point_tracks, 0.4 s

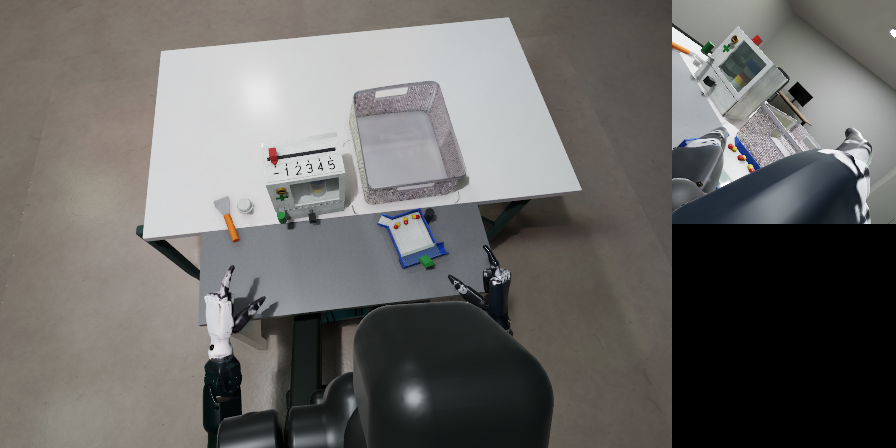R 308 92 902, -73 -67 15, 53 -68 -50, 97, tips -15 55 175, -14 164 180, -23 96 122, -42 99 120, -60 102 115. L -205 139 900, 61 -67 42, -52 -74 -43, 95, tips -4 70 170, -9 178 175, 4 105 117, 24 109 118, 42 111 116. Camera 1043, -2 -40 -91
0: (508.0, 298.8, 0.884)
1: (450.5, 278.4, 0.931)
2: (485.5, 246.8, 0.872)
3: (-0.015, 0.055, 0.175)
4: (-0.014, 0.164, 0.180)
5: (-0.023, 0.096, 0.122)
6: (-0.042, 0.099, 0.120)
7: (-0.060, 0.102, 0.115)
10: (210.4, 323.5, 0.850)
11: (232.9, 266.5, 0.876)
12: (263.3, 299.5, 0.925)
13: (-0.004, 0.070, 0.170)
14: (-0.009, 0.178, 0.175)
15: (0.004, 0.105, 0.117)
16: (0.024, 0.109, 0.118)
17: (0.042, 0.111, 0.116)

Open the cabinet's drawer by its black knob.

0: (493.1, 290.0, 0.890)
1: (437.7, 272.5, 0.952)
2: (462.4, 242.6, 0.884)
